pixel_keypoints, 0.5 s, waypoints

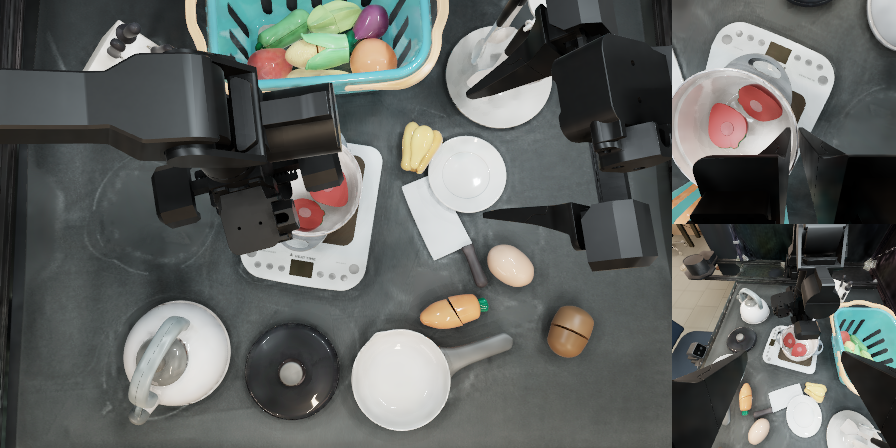R 113 -52 404, -76 16 63, -10 -99 14, 86. L -81 -31 631, 11 25 96, -97 25 4, 6. Camera 706, 0 -12 -99

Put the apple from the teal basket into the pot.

R845317499 L399400499408466500447452499
